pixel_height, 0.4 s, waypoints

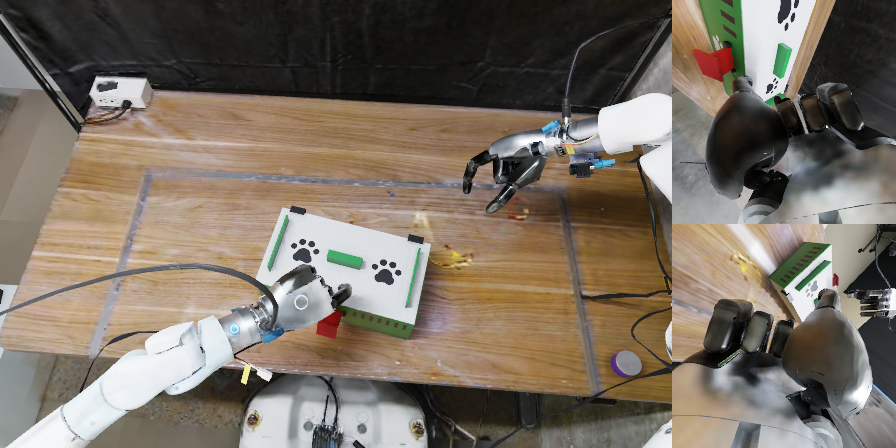R 265 762 444, -44 69 -58, 32 -48 -82, 61, tips -34 -126 242, -32 -199 243, -7 -144 142, 13 -146 137, 32 -150 128. L -17 847 287, 22 86 47, 74 -46 50, 47, tips -38 140 234, -37 198 235, -12 153 144, 5 159 133, 24 162 123. Camera 1038, 0 89 46, 100 0 0

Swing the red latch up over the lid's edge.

R483199275500500500503t500500500i500500500 L317323182532524516508t499498500i499502500
